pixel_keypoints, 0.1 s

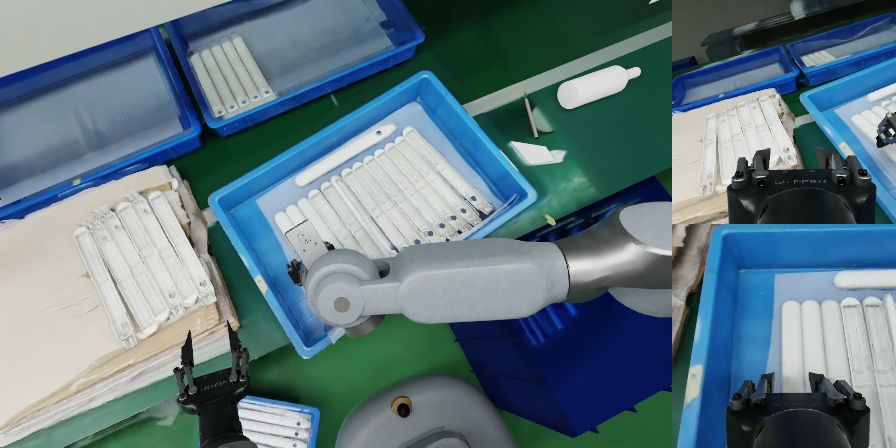R -63 63 738, -24 -6 97, 83 -53 17, 42. L -197 166 566, -34 -61 72, 94 -19 28, 56. Camera 760, -1 -32 -95

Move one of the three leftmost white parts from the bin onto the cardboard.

R480564509458559509481537507 L382769500399649500349669500
